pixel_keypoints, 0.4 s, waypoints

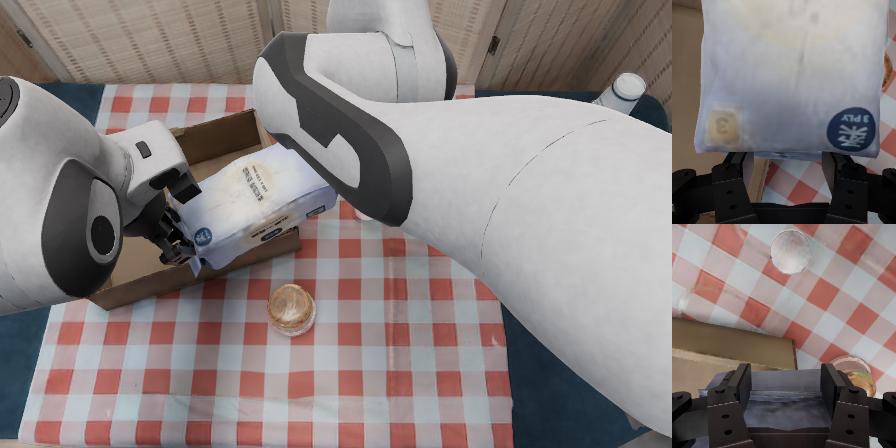R -6 -90 720, -16 46 87, 49 80 -33, 47. L -213 13 671, 16 30 94, 54 77 -34, 47. Camera 852, -1 -41 -91

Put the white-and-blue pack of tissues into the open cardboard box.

R422307527412368522425415520 L224392540290477530280424531
